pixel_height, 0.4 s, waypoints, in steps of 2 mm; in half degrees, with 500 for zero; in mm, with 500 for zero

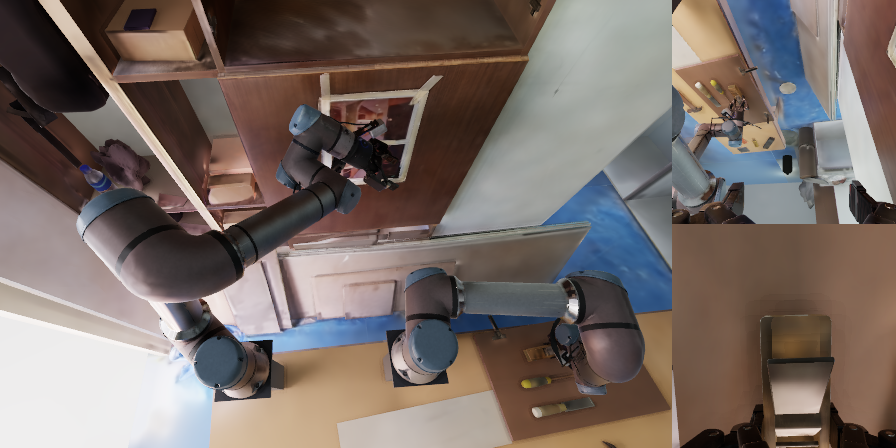R 888 1428 183, -14 99 -2, 15 0 -99, 50. L 159 693 550, 82 57 -9, 11 0 99, 87. Camera 1489, -1 87 49, 100 2 0

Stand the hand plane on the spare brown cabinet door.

R548351020500500500466 L396174398500499501501
